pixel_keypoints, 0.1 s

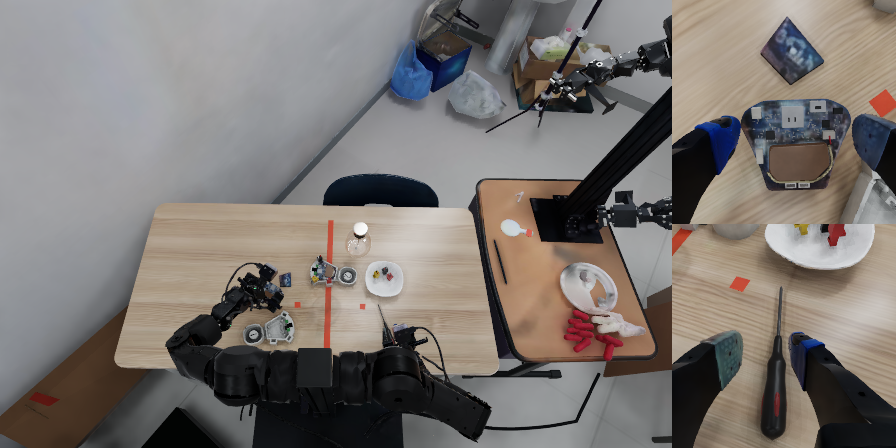R 164 318 1219, -26 -48 84, 95 -26 15, 29. L -208 211 1296, 31 0 95, 83 49 -27, 72. Camera 1291, 1 -49 -87

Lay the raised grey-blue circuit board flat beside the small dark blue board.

R565690503545649504556644502 L421609523445606526433593517
